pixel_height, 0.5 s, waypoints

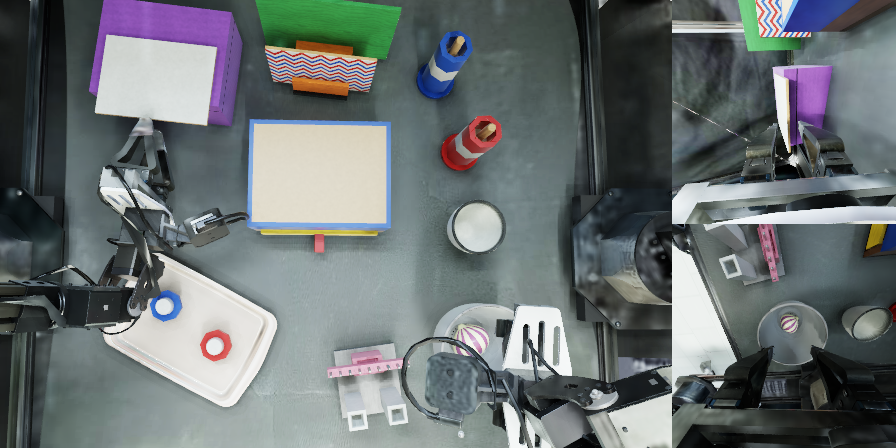R 214 557 -116, 0 100 0, 8 0 100, 54. L -227 602 172, 10 21 97, -2 98 -21, 32. Camera 700, 3 100 8, 100 -3 0

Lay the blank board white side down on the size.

R501359142499499500499 L152112092501501502487
